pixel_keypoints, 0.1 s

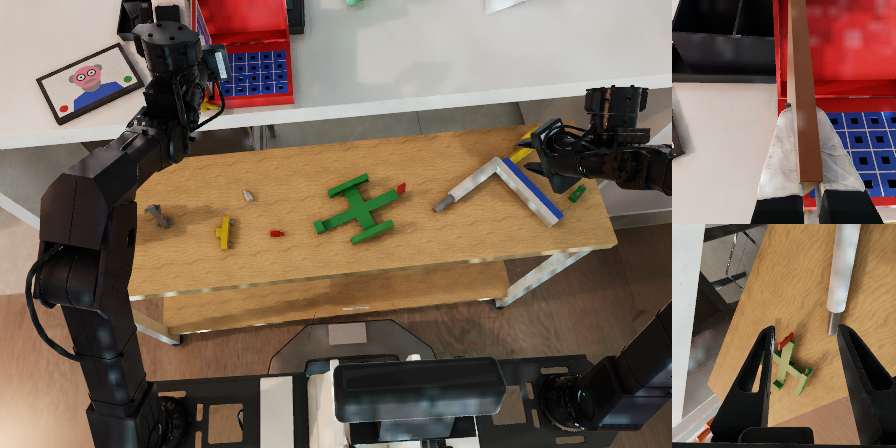R 332 -122 817, -33 -19 93, 49 80 34, 41. L -222 -288 735, -9 -75 65, 100 -9 4, 8. Camera 705, 0 -38 -93

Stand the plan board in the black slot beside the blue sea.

R752403525693382530710428523 L351291499366226500353228500
